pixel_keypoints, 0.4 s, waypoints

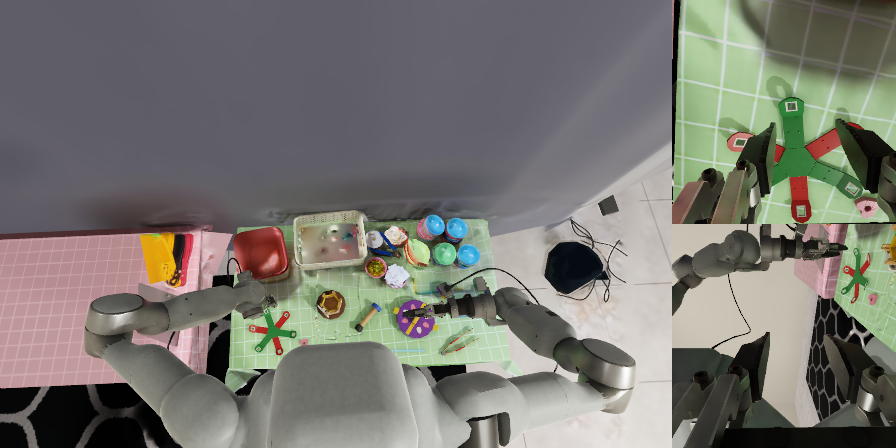R 206 265 1186, -98 16 9, 14 29 95, 46. L -242 296 1408, 1 35 94, 94 -33 11, 45. Camera 1486, -1 -36 -93

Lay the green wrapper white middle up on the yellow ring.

R611626500570635504569637497 L421619501436623500421632501
